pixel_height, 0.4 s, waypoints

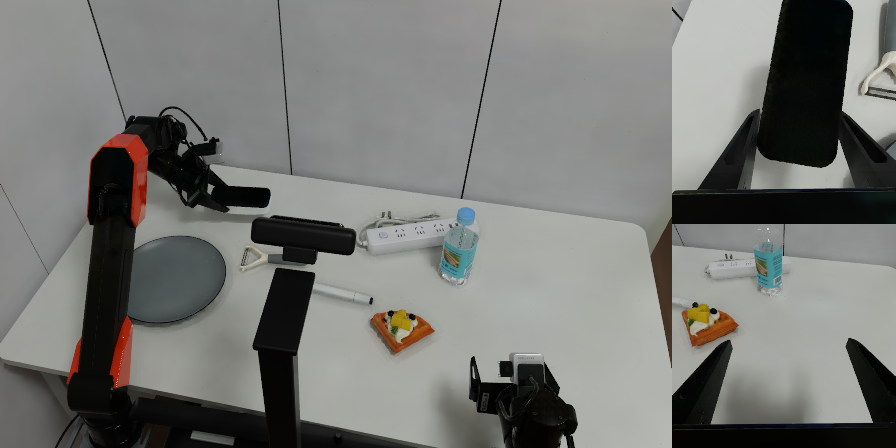R 257 817 504, 5 21 98, 100 -2 -4, 94. L -245 879 953, 72 70 6, 9 0 -100, 61. Camera 945, 0 71 71, 100 1 0

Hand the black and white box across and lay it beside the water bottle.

R470331150477450486500 L252213112501510500460
